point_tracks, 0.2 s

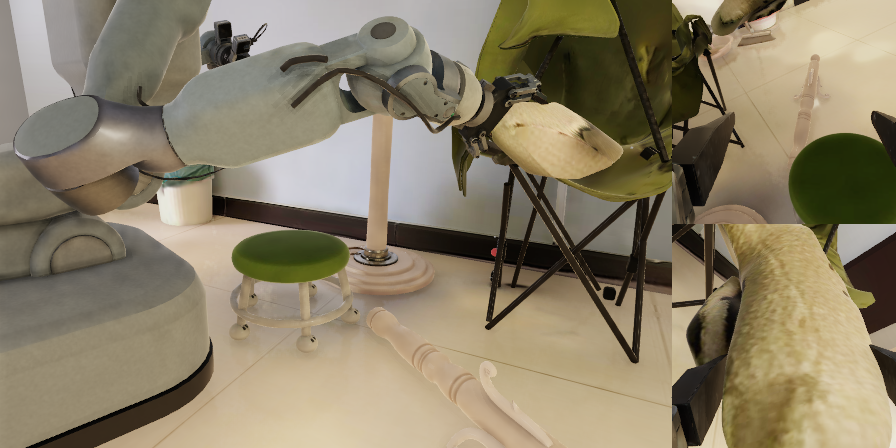R 283 -143 714, 77 10 63, 51 -69 -52, 84. L -176 -365 1212, 61 50 -62, -80 36 -49, 84. Camera 591, 1 -96 -29
0: (478.4, 108.0, 0.639)
1: (501.6, 154.8, 0.741)
2: (551.5, 99.2, 0.687)
10: (243.5, 65.8, 1.286)
11: (248.4, 84.2, 1.186)
12: (284.1, 75.5, 1.237)

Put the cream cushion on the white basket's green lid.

0: (456.9, 122.8, 0.646)
1: (488.0, 157.1, 0.741)
2: (517.6, 123.7, 0.710)
10: (243.5, 65.7, 1.286)
11: (248.5, 84.1, 1.186)
12: (284.0, 75.5, 1.237)
